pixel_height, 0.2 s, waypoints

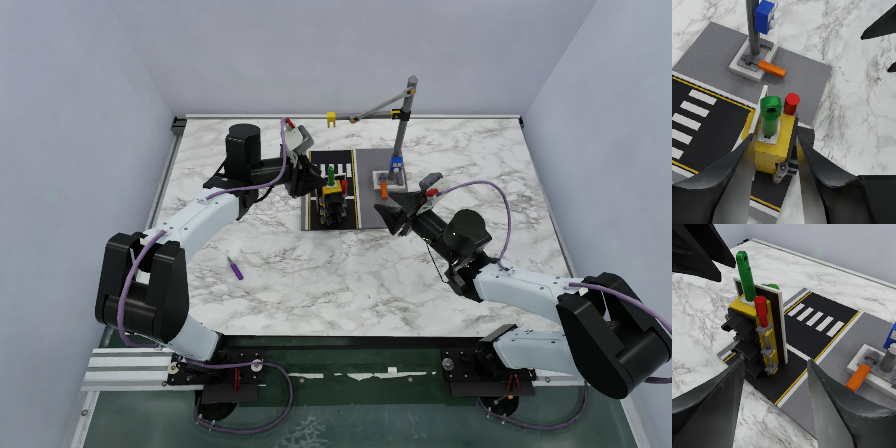R 114 653 429, -67 -4 74, 74 5 67, 45. L -34 641 488, 89 26 38, 42 -9 -90, 29. Camera 840, 0 87 49, 100 0 0

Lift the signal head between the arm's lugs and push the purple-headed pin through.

R375195186497538494499 L302186197477478507502
